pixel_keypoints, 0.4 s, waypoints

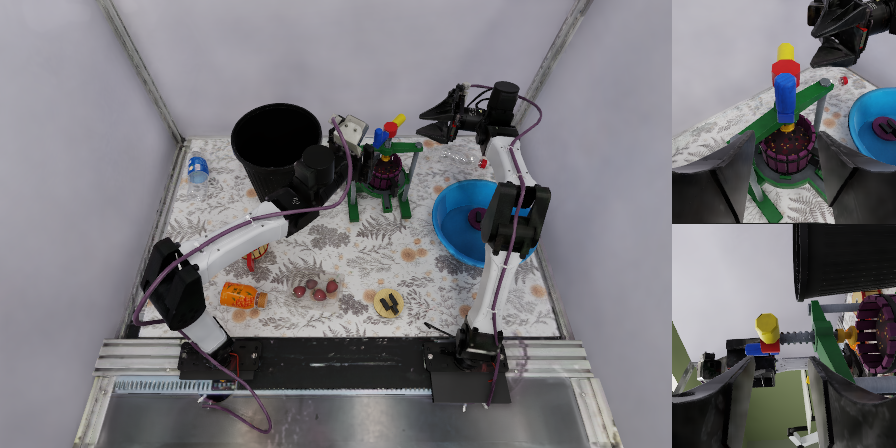R 219 -256 906, -97 -19 15, 2 55 83, 46. L 68 -170 816, 59 -69 42, 81 51 -30, 51. Camera 961, -1 -51 -86

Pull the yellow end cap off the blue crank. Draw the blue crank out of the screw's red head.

R630353478584325470578360479 L499440501542399503518380500
